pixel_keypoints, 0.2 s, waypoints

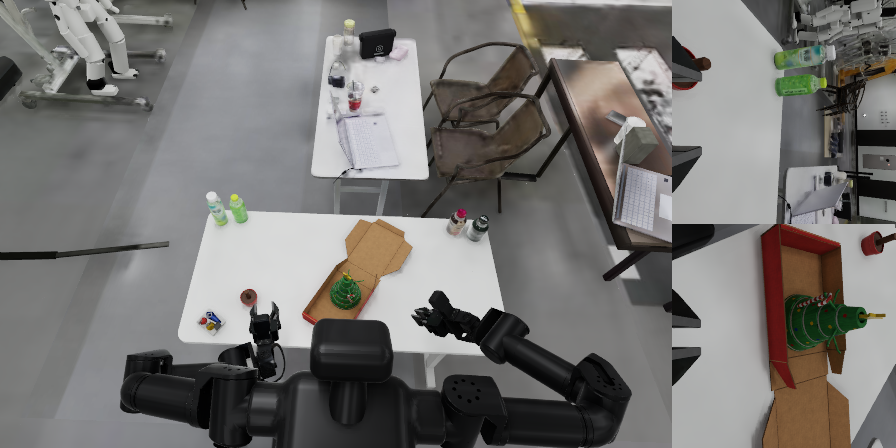R 270 303 1263, -57 3 82, 60 -66 44, 15. L -239 278 1278, -18 -61 77, 98 -11 14, 50. Camera 1376, 1 -55 -84

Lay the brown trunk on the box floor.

R610646500577644498585628502 L427670520433623516416627517
